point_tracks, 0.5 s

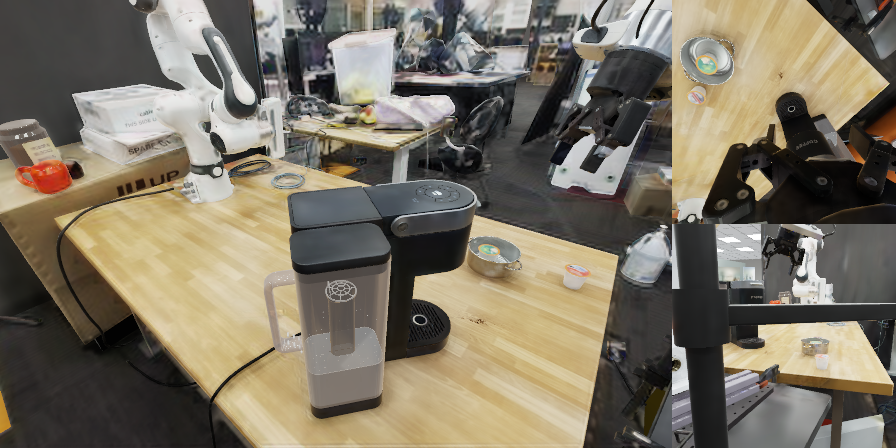R 381 -92 530, -35 88 32, -11 30 -95, 89. Camera 527, -3 -87 -50
0: (614.7, 94.0, 0.492)
1: (551.5, 163.7, 0.582)
2: (589.4, 173.0, 0.479)

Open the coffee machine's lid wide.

0: (592.1, 92.5, 0.497)
1: (513.5, 150.8, 0.576)
2: (564.3, 168.8, 0.482)
